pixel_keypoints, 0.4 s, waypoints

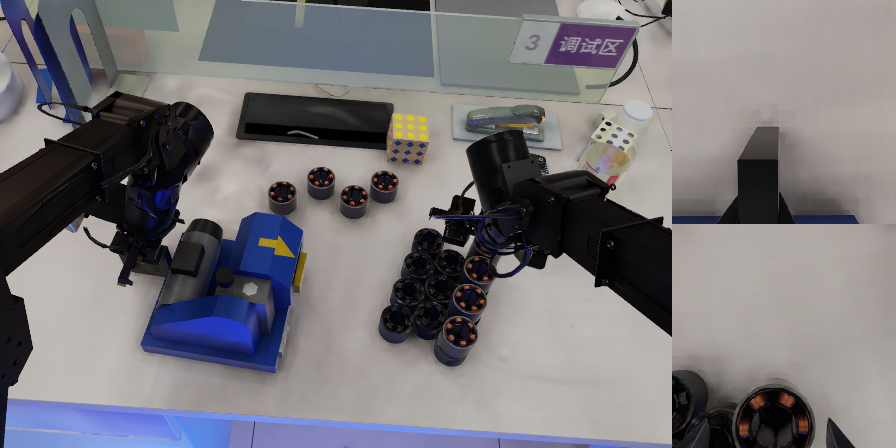R 203 18 764, 11 12 99, 95 27 -14, 55. L -254 36 764, -36 50 79, 15 -80 58, 14. Camera 715, 4 -58 -82

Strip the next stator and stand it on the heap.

R666459513600481497656471526 L324475500321539495316558506
